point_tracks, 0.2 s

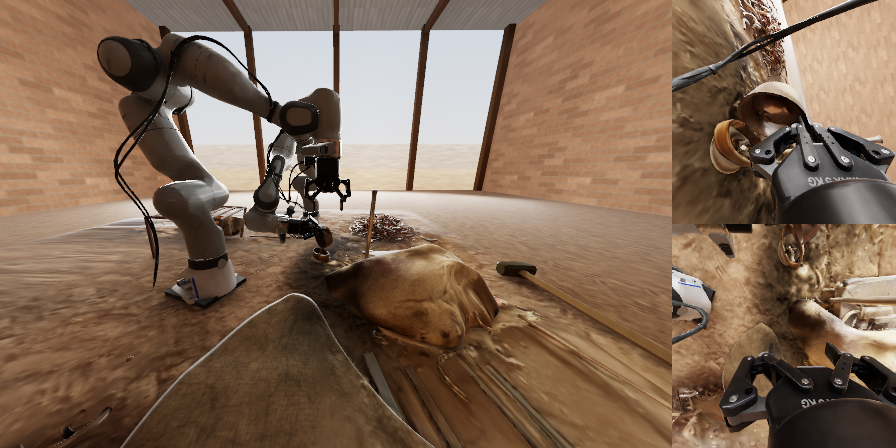R -27 -43 627, -1 96 27, 98 -5 19, 87. L -66 27 917, 94 11 32, 27 -82 -50, 9. Camera 426, 0 -96 -27
0: (327.6, 173.8, 0.594)
1: (311.7, 211.6, 0.617)
2: (343.5, 210.5, 0.637)
10: (297.8, 226.8, 0.879)
11: (323.2, 227.1, 0.910)
12: (321.8, 231.9, 0.925)

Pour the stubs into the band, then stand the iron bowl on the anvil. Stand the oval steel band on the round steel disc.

0: (327.6, 173.8, 0.594)
1: (311.6, 211.6, 0.617)
2: (343.5, 210.5, 0.637)
10: (296.2, 229.2, 0.877)
11: (321.6, 228.3, 0.908)
12: (321.0, 231.6, 0.919)
